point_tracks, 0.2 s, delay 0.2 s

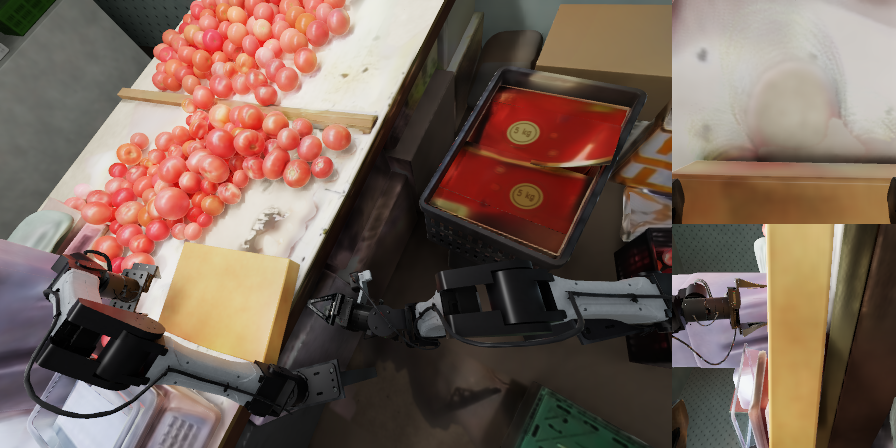R -34 197 720, -91 -12 40, 33 38 87, 98. L -507 194 826, 2 36 93, 15 -92 36, 98. Camera 728, -31 -38 -87
0: (369.8, 319.5, 0.672)
1: (311.7, 303.0, 0.669)
2: (330.1, 310.2, 0.771)
10: (119.1, 288.0, 0.714)
11: (157.3, 274.0, 0.847)
12: (141.3, 317.7, 0.805)

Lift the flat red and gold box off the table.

0: (363.5, 318.0, 0.679)
1: (306.0, 301.7, 0.676)
2: (324.9, 309.0, 0.778)
10: (131.4, 291.1, 0.761)
11: (166.4, 276.9, 0.893)
12: (151.0, 318.2, 0.853)
